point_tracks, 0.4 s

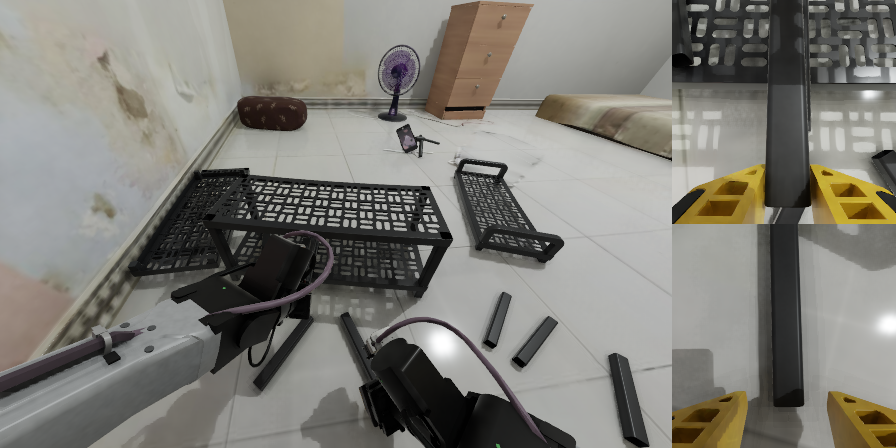R 88 300 413, -22 35 91, 92 -24 31, 46. L -93 145 470, 3 17 99, 100 6 -5, 22. Camera 547, 3 -76 -65
0: (418.1, 409.4, 0.304)
1: (367.4, 390.6, 0.403)
2: (396.9, 374.4, 0.423)
10: (276.0, 301.6, 0.351)
11: (302.7, 292.1, 0.469)
12: (283.5, 290.6, 0.471)

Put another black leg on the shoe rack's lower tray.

0: (416.8, 410.5, 0.307)
1: (365.6, 391.7, 0.405)
2: (394.8, 375.1, 0.427)
10: (282.8, 291.3, 0.357)
11: (302.7, 282.1, 0.476)
12: (293.6, 281.4, 0.477)
